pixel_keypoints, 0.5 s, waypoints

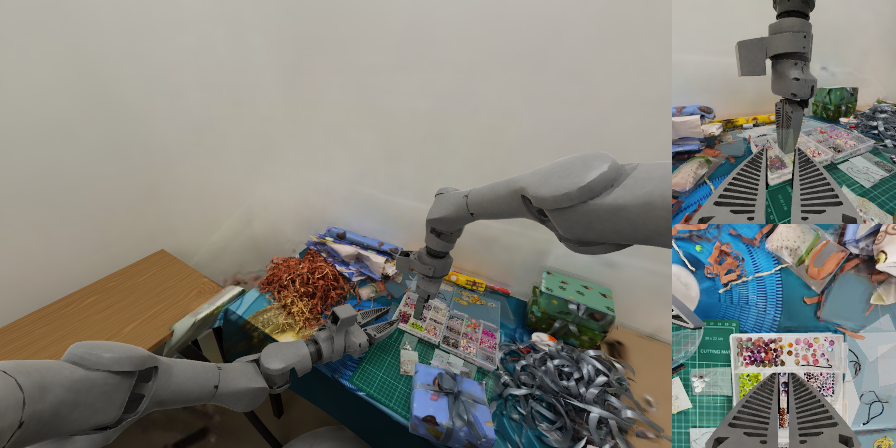R 250 275 825, -3 85 52, 52 -43 74, 10. L 153 258 756, 84 -14 52, 53 43 -73, 34. Base. Camera 675, 0 -86 -51

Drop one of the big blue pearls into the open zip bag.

R589593504580639507582631499 L520660500560646504549629496 B500500500
